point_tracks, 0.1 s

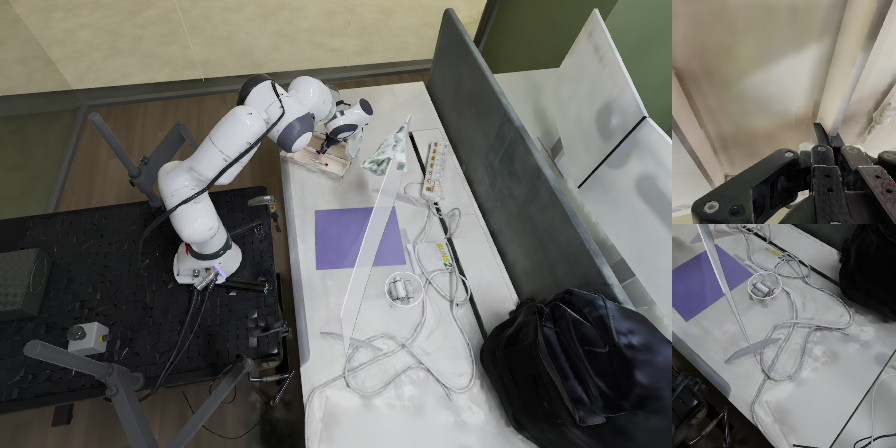R -70 -313 1539, -52 28 81, -41 75 -52, 5. Camera 1185, 0 -53 -85
0: (333.9, 137.2, 1.442)
1: (320.8, 148.8, 1.546)
2: (318.3, 152.5, 1.533)

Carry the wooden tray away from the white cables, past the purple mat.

0: (335.5, 136.3, 1.454)
1: (322.2, 147.8, 1.557)
2: (320.3, 150.8, 1.547)
